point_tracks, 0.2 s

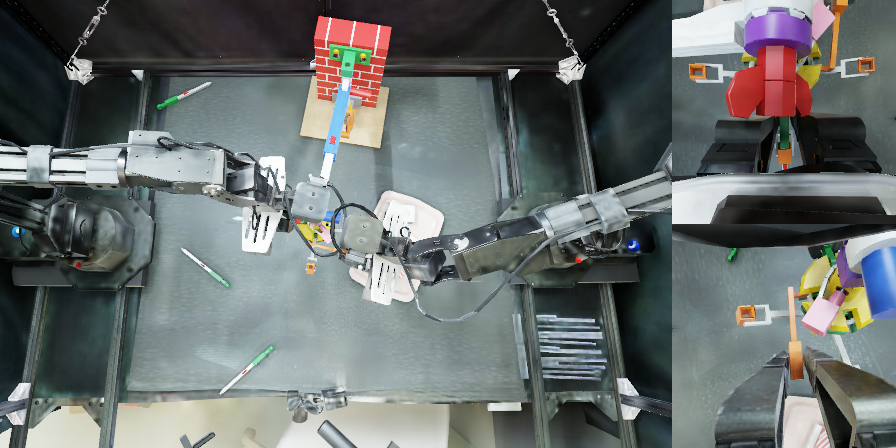R 11 45 671, -71 0 70, 23 -94 23, 8. L -79 -5 698, 35 28 89, -15 96 -25, 7. Camera 877, 1 -23 -97
0: (401.9, 255.4, 0.587)
1: (340.5, 259.2, 0.668)
2: (344.3, 243.3, 0.675)
10: (253.1, 197.5, 0.591)
11: (288.9, 228.7, 0.695)
12: (291.7, 213.7, 0.702)

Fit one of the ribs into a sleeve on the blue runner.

0: (401.8, 255.3, 0.587)
1: (340.9, 256.8, 0.669)
2: (343.7, 245.3, 0.673)
10: (254.9, 190.7, 0.594)
11: (289.9, 222.9, 0.697)
12: (292.7, 212.1, 0.702)
